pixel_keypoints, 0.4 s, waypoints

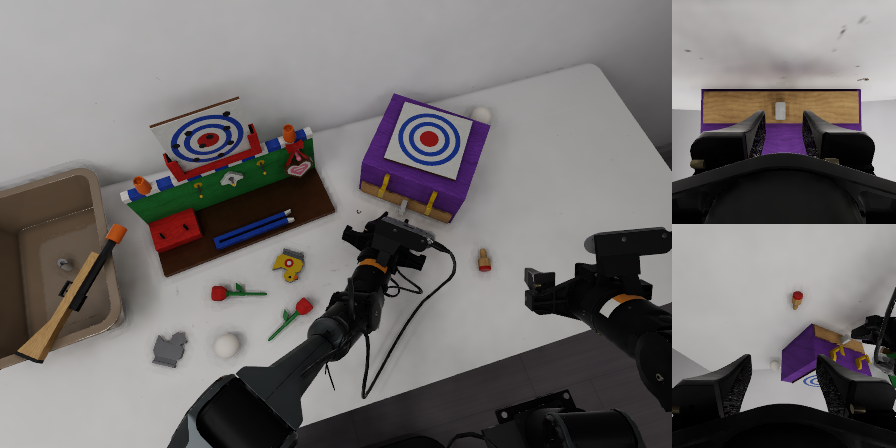R 302 69 589, -3 -23 97, -100 9 -1, 64. L 106 -2 785, 35 -59 73, -92 -36 15, 32. Camera 767, 0 -39 -92

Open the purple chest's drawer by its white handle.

R777631500747571500691579500 L541562497546489497575505496
